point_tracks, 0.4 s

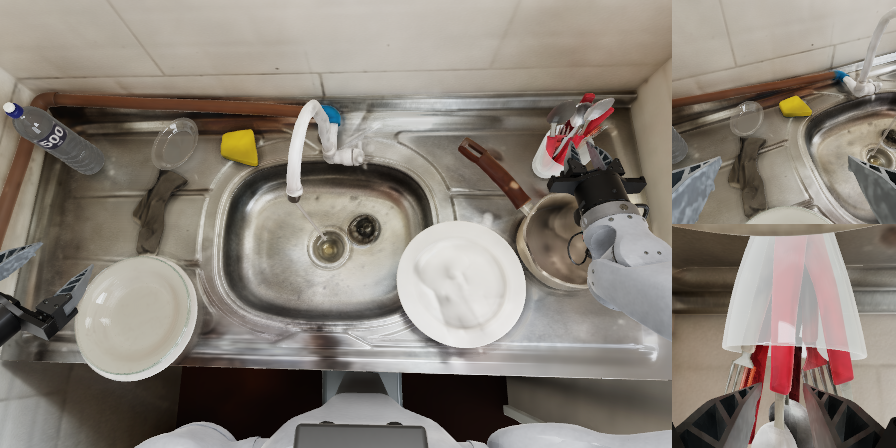R 420 -133 734, 4 -81 59, -100 -1 6, 26. L -370 52 579, 33 -59 74, 93 35 -13, 83. Camera 837, -6 -26 -97
0: (603.4, 200.9, 0.663)
1: (594.6, 146.5, 0.733)
2: (567.2, 146.4, 0.735)
10: (-21.1, 331.1, 0.491)
11: (94.8, 276.2, 0.573)
12: (30.9, 248.8, 0.586)

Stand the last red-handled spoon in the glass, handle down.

0: (609.6, 209.8, 0.646)
1: (600.5, 153.0, 0.715)
2: (571.7, 152.9, 0.717)
